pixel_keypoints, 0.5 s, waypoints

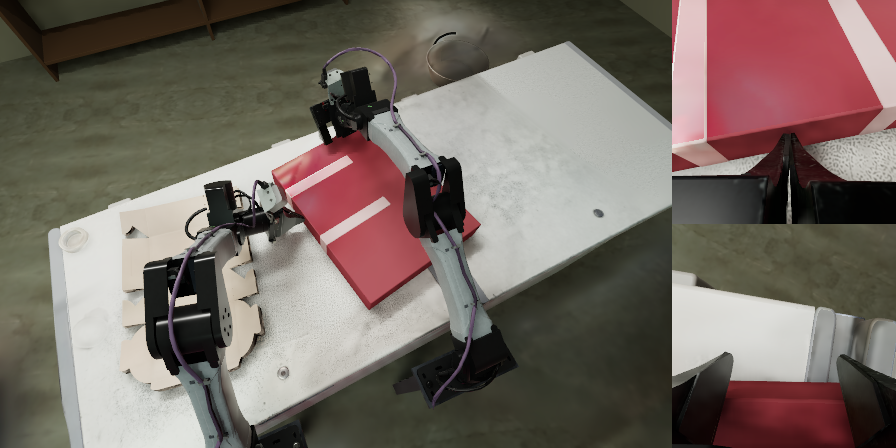R -4 -265 970, -45 -26 85, 82 -51 28, 87. L -88 -14 852, 90 -24 37, 39 82 -42, 0. Camera 793, 0 -46 -89

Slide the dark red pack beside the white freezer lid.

R541368515505385524540364522 L444498517492487509490478508
